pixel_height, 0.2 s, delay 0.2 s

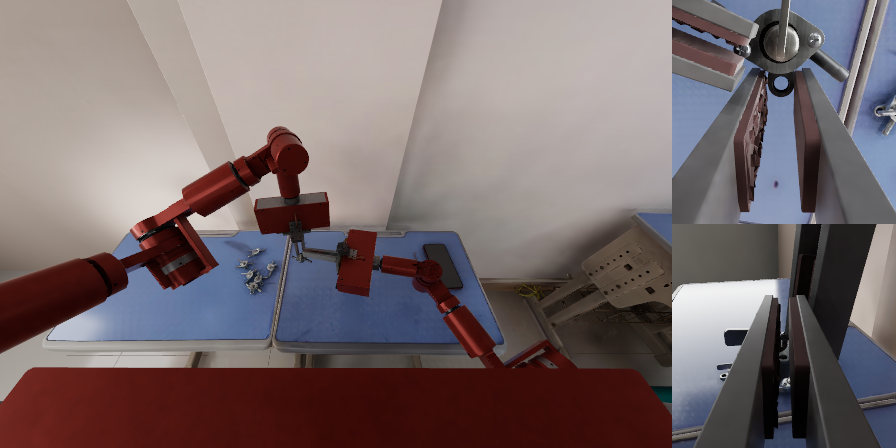R -72 492 342, -97 6 22, 22 1 98, 3. L -96 513 362, 2 99 -12, -99 0 -16, 11. Base. Head 0 48. Camera 637, 0 74 67, 100 0 0

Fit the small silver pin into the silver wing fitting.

R308253144500500500497 L301251125500500500489 B500500500 E500500
